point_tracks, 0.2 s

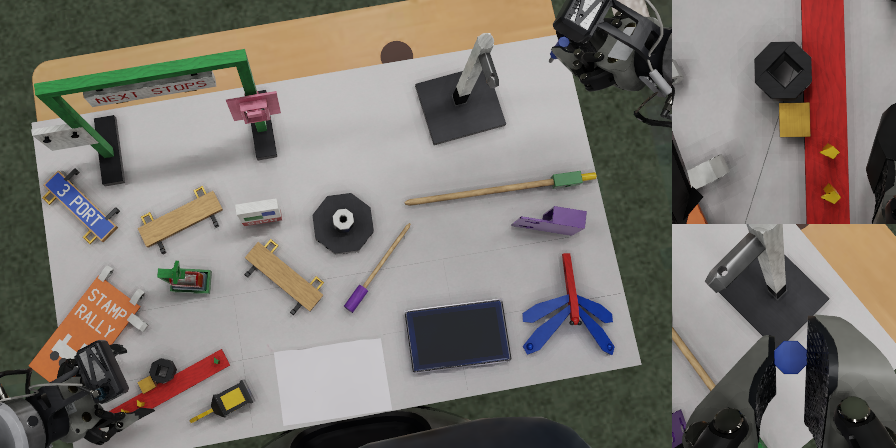R 259 -203 958, -61 -23 75, 49 -86 14, 12. L -269 208 1099, 62 -22 75, 48 87 -14, 76. Camera 1186, 0 -17 -99
0: (656.6, 55.2, 0.868)
1: (555.7, 58.5, 0.956)
2: (568.3, 35.5, 0.960)
10: (51.4, 418.4, 1.009)
11: (147.6, 415.3, 1.093)
12: (115.3, 350.2, 1.106)

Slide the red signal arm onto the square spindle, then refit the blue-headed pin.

0: (656.7, 55.3, 0.868)
1: (558.1, 54.3, 0.957)
2: (566.0, 39.7, 0.959)
10: (51.4, 418.4, 1.009)
11: (147.3, 414.7, 1.093)
12: (115.6, 350.7, 1.106)
